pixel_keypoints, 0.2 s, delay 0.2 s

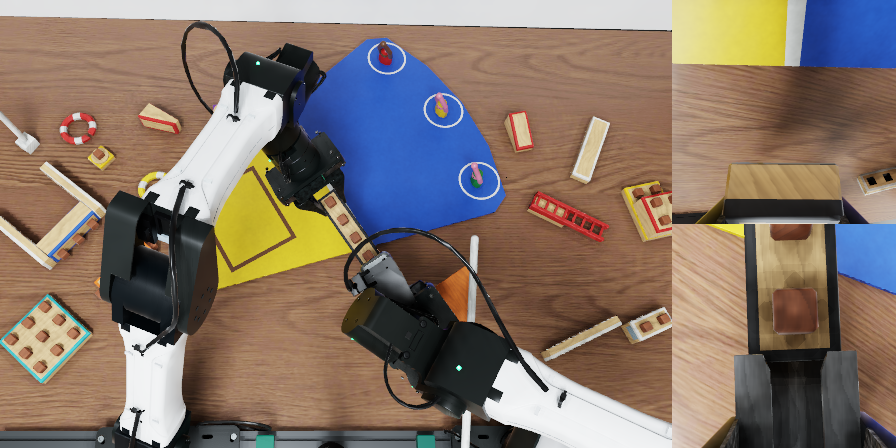R 88 106 784, -8 -24 97, 81 -58 -8, 39. L -7 -31 829, 44 55 71, 81 -58 -6, 31. Camera 893, 3 -36 -93

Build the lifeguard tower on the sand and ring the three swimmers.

R580667492544621491577588491 L464406480521475474495503475
